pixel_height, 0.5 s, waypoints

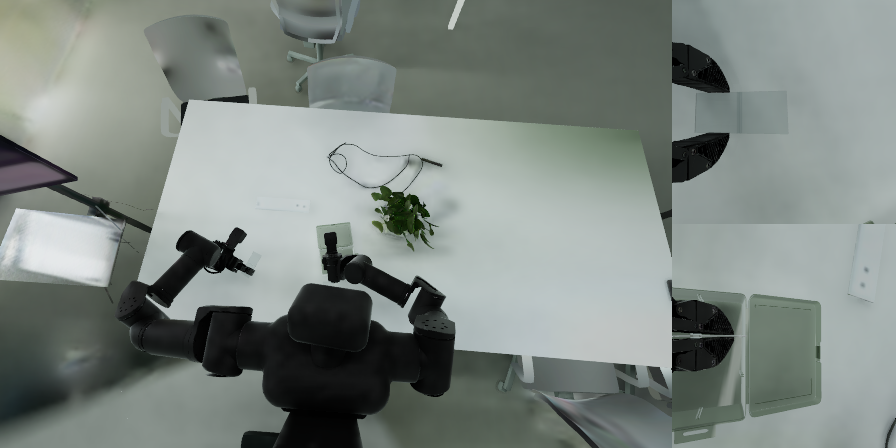R -16 1302 276, -5 91 41, 99 0 12, 2. L -378 1282 206, 25 97 -8, 85 -25 -47, 46. Camera 1360, 0 95 31, 100 0 0

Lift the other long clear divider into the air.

R331255044500500500518 L277262118482473450489
